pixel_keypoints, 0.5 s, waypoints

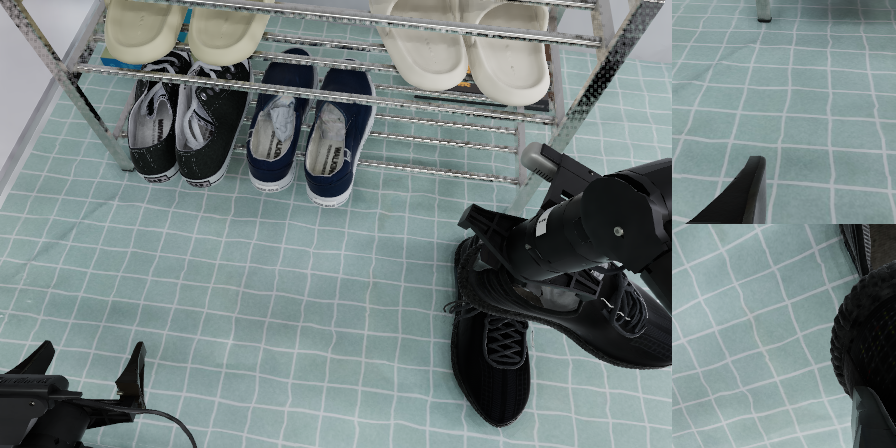R 174 46 533, -16 29 94, 86 52 -1, 23. L -287 153 571, -1 -61 79, 100 3 3, 100. Camera 690, 0 -46 -89

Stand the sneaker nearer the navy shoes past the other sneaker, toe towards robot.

R778472530703503531714524527 L176757347292612378206645419
